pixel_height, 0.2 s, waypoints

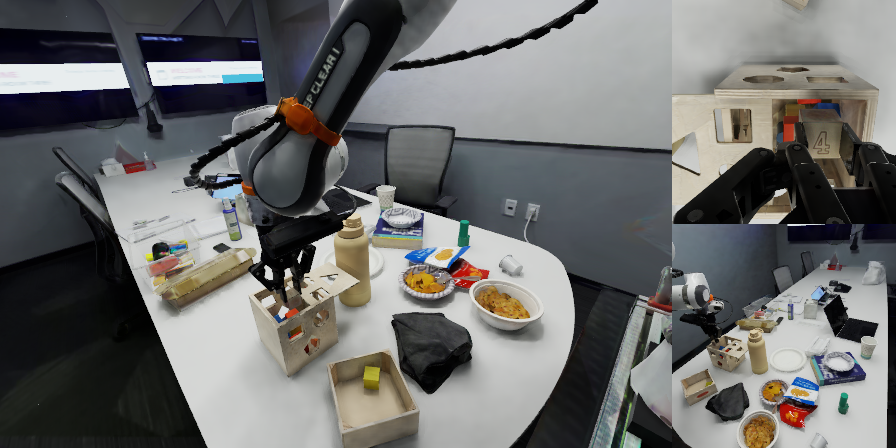R -124 360 463, 1 100 -1, -79 0 -62, 29. Camera 542, -4 42 91, 100 9 0

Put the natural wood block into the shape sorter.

R293304153500500500472
